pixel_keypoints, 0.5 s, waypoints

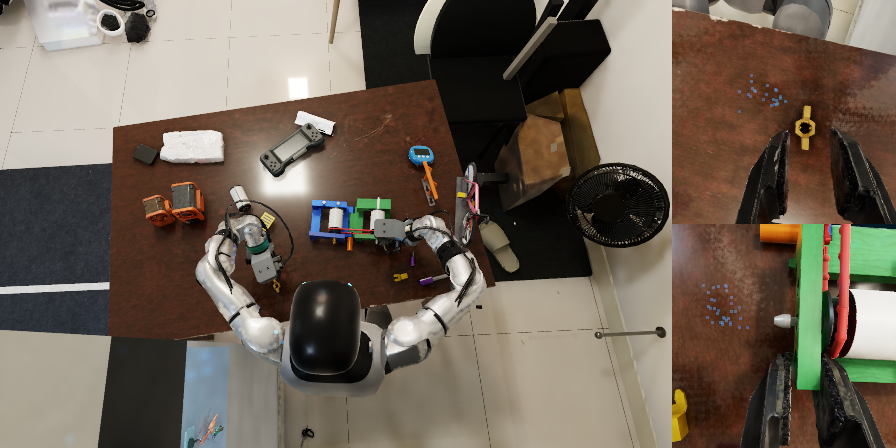R 146 44 1074, -54 21 81, 8 -95 30, 12. L -175 149 1018, 22 81 54, -95 31 -8, 29. Camera 1078, -1 -31 -95

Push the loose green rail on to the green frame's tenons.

R580510500550527502550518498 L423533518427587516447578517
